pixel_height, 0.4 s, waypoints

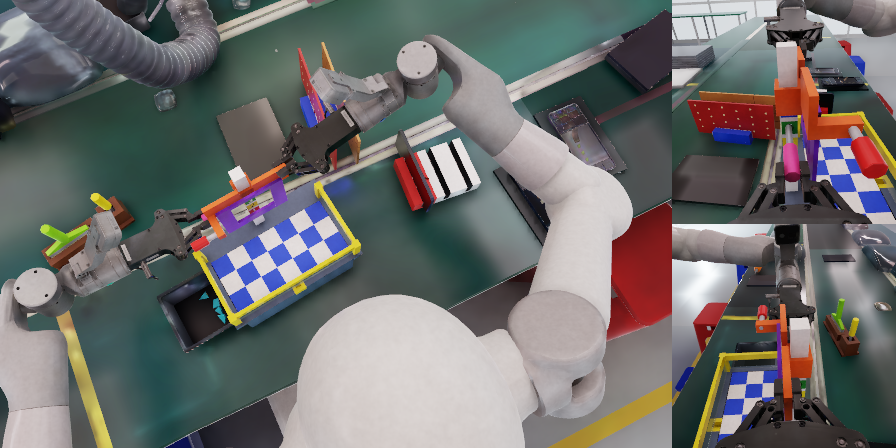R -85 756 323, -82 26 -51, -52 0 85, 7. L -226 826 257, 84 18 52, 53 -1 -85, 14. Camera 1037, 0 96 29, 100 0 0

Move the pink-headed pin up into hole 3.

R283168281500500500493 L204219211500500500486
